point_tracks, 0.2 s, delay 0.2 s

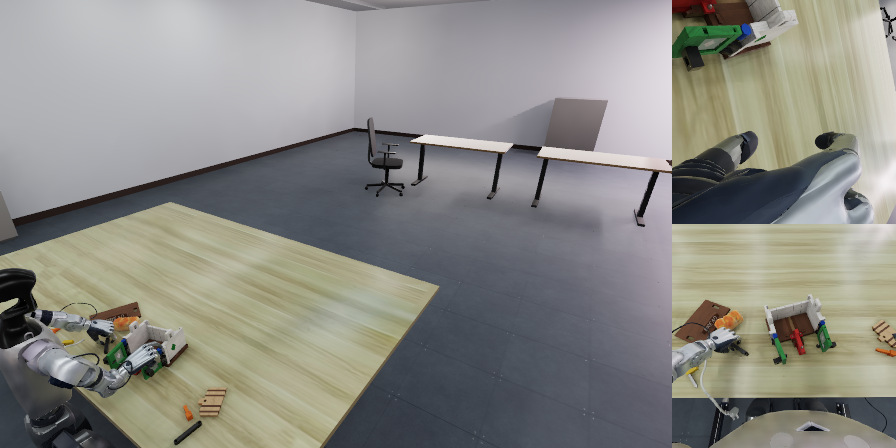R -606 440 1217, 16 26 95, 55 -83 14, 41, tips -2 69 136, 0 124 134, -12 81 87, -26 81 86, -39 85 77. L -985 513 1562, 6 95 30, 89 -18 42, 21, tips 3 80 132, 2 115 133, 12 82 88, 27 82 88, 40 85 79. Camera 1109, 0 -91 -41
0: (130.7, 358.2, 1.103)
1: (150.0, 362.9, 1.213)
2: (161.2, 347.0, 1.221)
3: (-0.002, 0.069, 0.136)
4: (0.000, 0.124, 0.134)
5: (-0.012, 0.081, 0.087)
6: (-0.026, 0.081, 0.086)
7: (-0.039, 0.085, 0.077)
10: (100.5, 318.6, 1.526)
11: (112.8, 341.5, 1.570)
12: (101.9, 344.5, 1.553)
13: (0.003, 0.080, 0.132)
14: (0.002, 0.115, 0.133)
15: (0.012, 0.082, 0.088)
16: (0.027, 0.082, 0.088)
17: (0.040, 0.085, 0.079)

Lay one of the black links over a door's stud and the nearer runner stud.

0: (130.7, 358.2, 1.103)
1: (149.6, 363.4, 1.213)
2: (161.5, 346.5, 1.221)
4: (0.000, 0.123, 0.134)
5: (-0.011, 0.081, 0.086)
10: (100.8, 319.3, 1.528)
11: (112.1, 342.5, 1.570)
12: (102.9, 345.0, 1.555)
14: (0.002, 0.113, 0.133)
17: (0.040, 0.086, 0.079)
